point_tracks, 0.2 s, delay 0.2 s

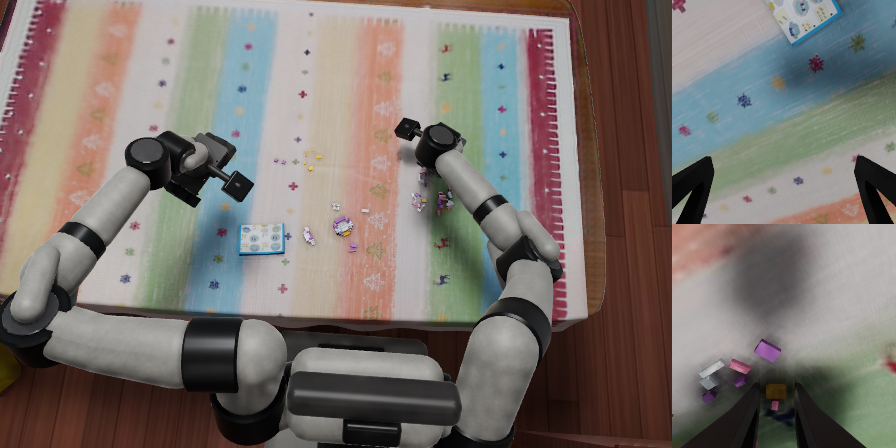R 225 -129 1303, 0 30 95, 58 -78 25, 21. L -248 -84 1110, 0 29 96, -53 81 -25, 89. Camera 1221, 0 -29 -96
0: (444.6, 144.5, 1.188)
1: (430.0, 174.2, 1.298)
2: (439.7, 160.5, 1.308)
10: (193.5, 155.7, 0.995)
11: (191.6, 203.3, 1.097)
12: (224.3, 158.7, 1.124)

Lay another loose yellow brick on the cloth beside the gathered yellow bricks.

0: (444.4, 145.2, 1.191)
1: (430.7, 173.8, 1.301)
2: (438.9, 162.1, 1.310)
10: (193.5, 155.7, 0.996)
11: (191.3, 203.6, 1.097)
12: (224.3, 158.4, 1.124)
